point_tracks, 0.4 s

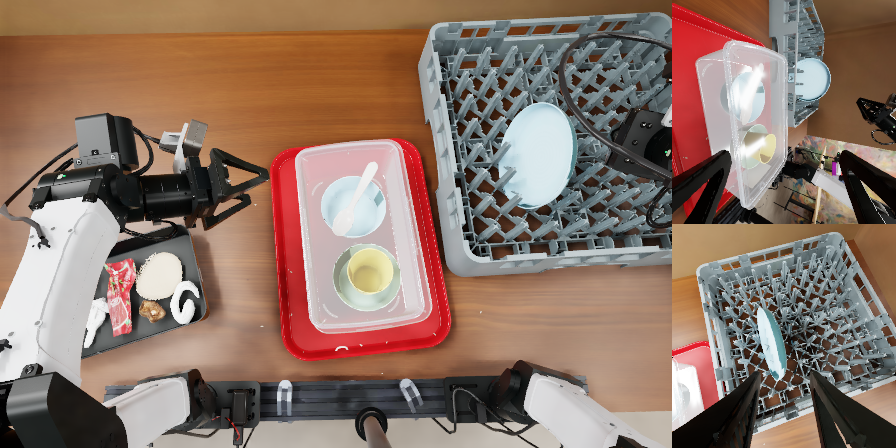R 369 -107 529, 16 -35 92, 97 25 -7, 42. L -122 -50 608, 86 -13 50, 44 -33 -84, 89. Camera 789, 0 -30 -95
0: (692.4, 157.8, 0.418)
1: (607.9, 131.9, 0.531)
2: (658.9, 143.5, 0.526)
10: (161.2, 196.7, 0.548)
11: (261.7, 172.3, 0.562)
12: (241.0, 202.9, 0.653)

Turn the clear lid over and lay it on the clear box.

done
